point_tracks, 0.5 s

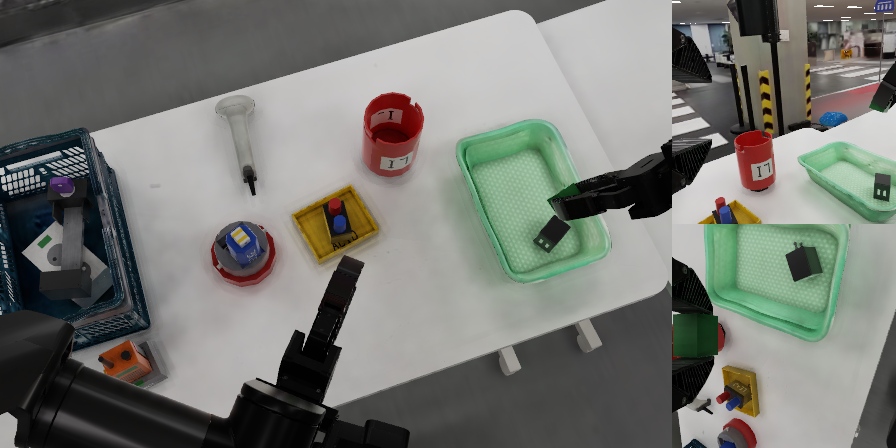R 320 -33 995, -49 11 86, -76 43 -49, 35. L 14 66 883, 34 -71 61, -15 60 78, 48. Camera 1166, 0 -36 -93
0: (646.8, 186.0, 0.891)
1: (583.1, 191.4, 1.008)
2: (558.8, 208.0, 0.982)
10: (311.2, 361.0, 0.809)
11: (343.0, 293.7, 0.909)
12: (352.1, 263.1, 0.856)

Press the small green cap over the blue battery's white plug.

0: (620.4, 176.8, 0.880)
1: (544.2, 197.5, 0.980)
2: (539.2, 207.5, 0.969)
10: (310.7, 361.4, 0.809)
11: (342.6, 294.0, 0.909)
12: (351.7, 263.7, 0.856)
